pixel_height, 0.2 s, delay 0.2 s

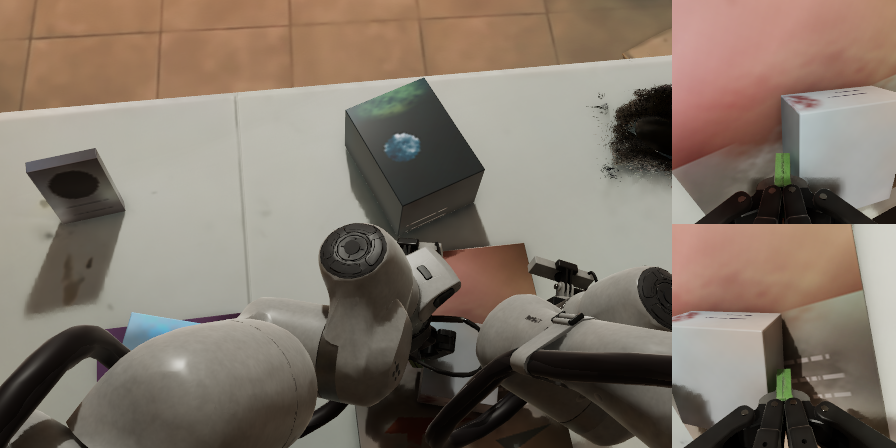R 230 1048 283, -27 96 5, 95 28 -16, 0. L 111 1049 301, 27 96 -5, 95 -28 -16, 0. Camera 1104, 0 90 43, 100 0 0

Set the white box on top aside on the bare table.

R499366068500500500501 L425355067500500500499
